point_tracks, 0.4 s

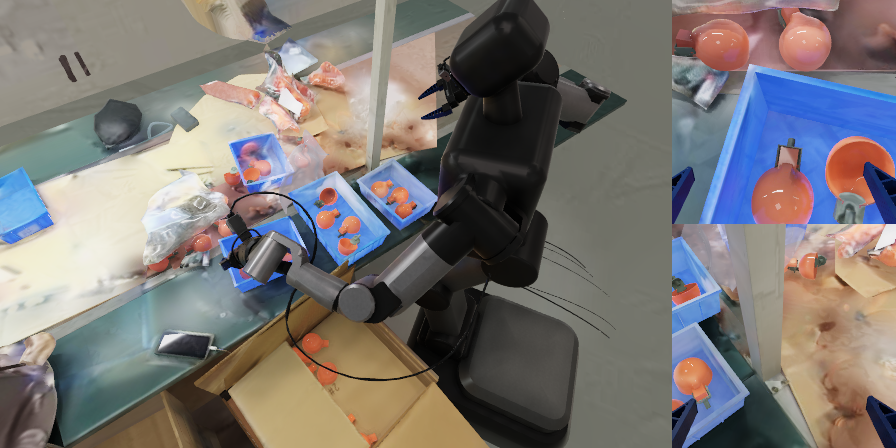R 302 -401 1373, -81 33 48, 2 -81 59, 102. L -284 78 1200, -44 0 90, 77 -52 38, 102. Camera 1148, 0 -59 -81
0: (457.4, 90.5, 1.316)
1: (425.9, 119.2, 1.337)
2: (422.1, 96.5, 1.409)
10: (251.7, 252.7, 1.092)
11: (258.6, 239.1, 1.223)
12: (223.7, 261.1, 1.177)

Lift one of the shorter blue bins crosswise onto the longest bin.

10: (242.9, 250.9, 1.096)
11: (248.4, 242.1, 1.228)
12: (212.5, 261.6, 1.170)
